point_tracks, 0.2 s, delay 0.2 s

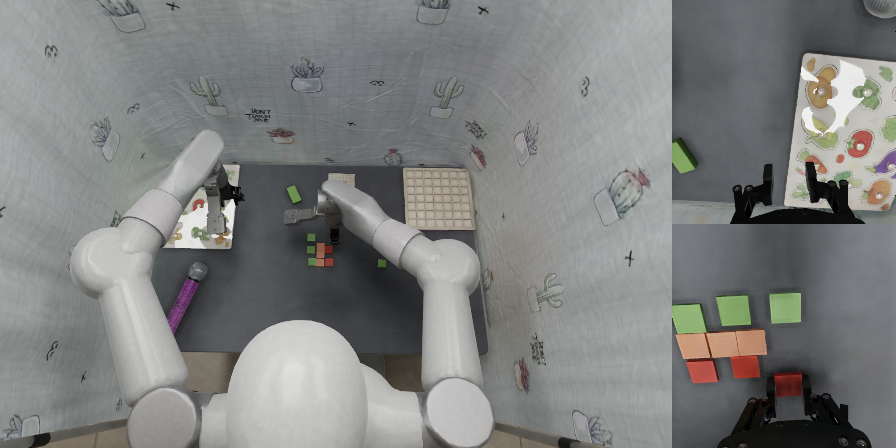R -5 36 1272, -1 36 93, 1 -93 36, 23. L -305 -63 1177, -1 36 93, -99 12 -6, 31. Camera 1223, 1 -36 -93
0: (334.8, 221.4, 1.160)
1: (334.4, 242.3, 1.264)
2: (334.5, 229.2, 1.279)
10: (218.2, 182.8, 1.065)
11: (219.9, 202.7, 1.176)
12: (237.9, 200.7, 1.179)

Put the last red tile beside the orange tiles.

0: (334.0, 222.4, 1.169)
1: (333.5, 241.4, 1.275)
2: (333.7, 231.7, 1.287)
10: (218.2, 182.8, 1.065)
11: (219.9, 202.8, 1.175)
12: (237.7, 200.8, 1.178)
